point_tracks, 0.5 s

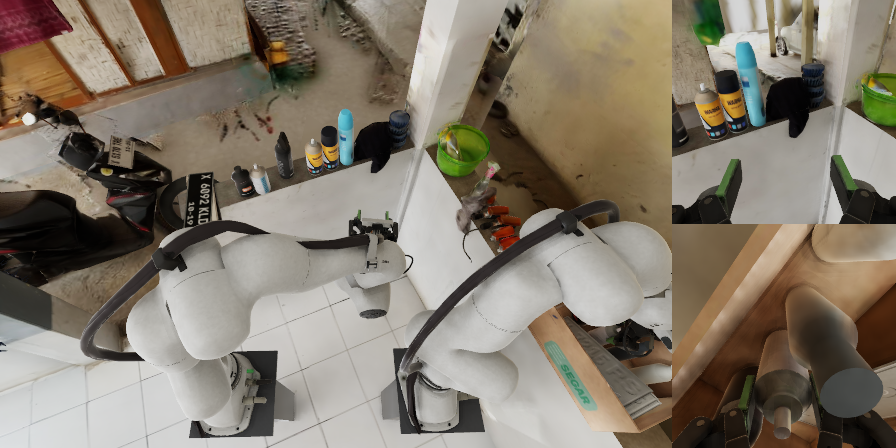R 821 321 1065, 1 48 88, -47 78 -42, 52. L 114 -33 1108, 6 -75 66, 100 5 -4, 80. Camera 1186, -1 -49 -87
0: (643.4, 322.6, 0.960)
1: (615.2, 321.7, 1.080)
2: (611.8, 343.6, 1.050)
10: (373.1, 243.8, 1.028)
11: (389.3, 214.2, 1.106)
12: (356.7, 212.4, 1.110)

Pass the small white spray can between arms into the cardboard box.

0: (643.1, 323.0, 0.961)
1: (615.2, 320.9, 1.083)
2: (611.5, 345.8, 1.048)
10: (373.2, 243.7, 1.028)
11: (389.2, 214.1, 1.106)
12: (356.8, 212.4, 1.110)
